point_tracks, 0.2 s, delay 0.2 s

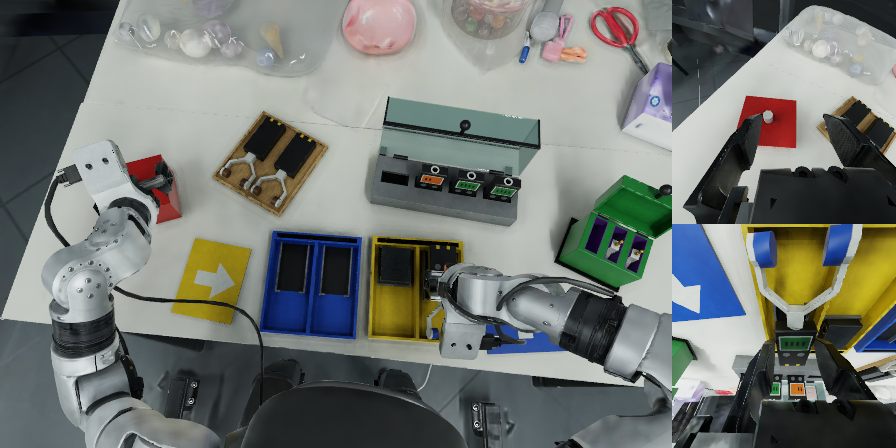R 160 86 645, 0 5 100, -100 -6 0, 40. L -279 -69 624, -25 -55 80, 94 -35 5, 67. Camera 692, 0 -35 -94
0: (469.8, 290.9, 0.525)
1: (465.4, 283.6, 0.645)
2: (424.7, 281.3, 0.645)
10: (127.9, 221.3, 0.528)
11: (168.3, 164.6, 0.626)
12: (109.7, 185.8, 0.622)

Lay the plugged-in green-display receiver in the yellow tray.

0: (470.7, 291.2, 0.527)
1: (463.4, 284.6, 0.646)
2: (430.0, 282.4, 0.647)
10: (125.3, 231.2, 0.545)
11: (153.3, 172.6, 0.642)
12: (94.6, 197.6, 0.629)
